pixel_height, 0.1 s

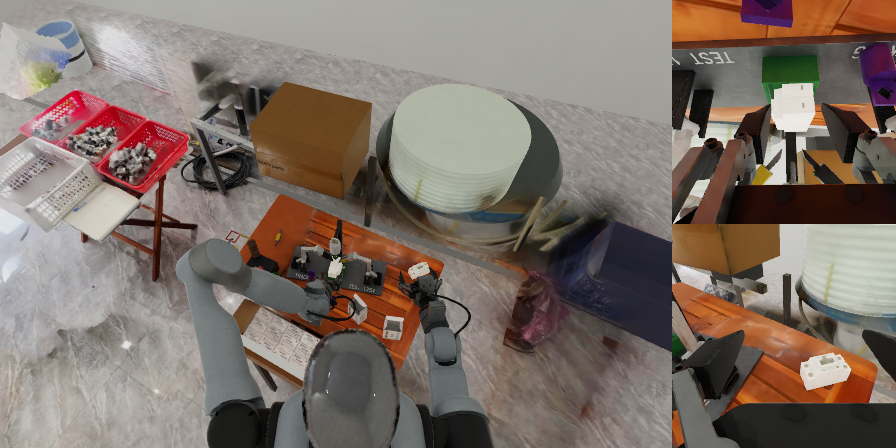R 238 1194 645, -12 26 96, 99 -1 12, 98. L -42 1267 663, 16 71 69, -97 -1 23, 47. Camera 1338, -2 82 57, 100 2 0

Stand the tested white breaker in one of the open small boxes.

L332275066500499500501
